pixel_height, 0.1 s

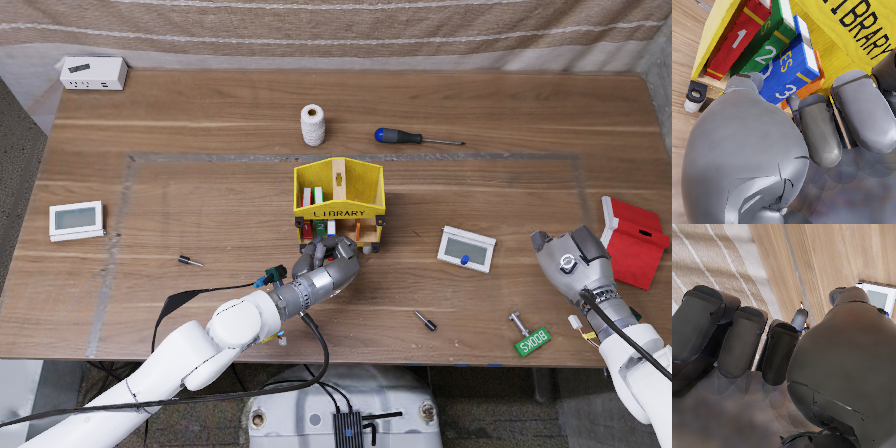R 371 825 331, 30 83 48, 26 41 -87, 30, tips -36 -145 233, -32 -180 233, -14 -149 134, 6 -152 126, 27 -156 120. L -9 907 395, -1 27 96, 100 -1 1, 31, tips -42 146 232, -42 184 232, -9 137 133, 10 139 129, 36 142 125. Camera 1037, 0 90 43, 100 0 0

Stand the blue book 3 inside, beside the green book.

R554255211500500500503t500500500i500500500 L331242131500500500503i500499500m500500500l500500500
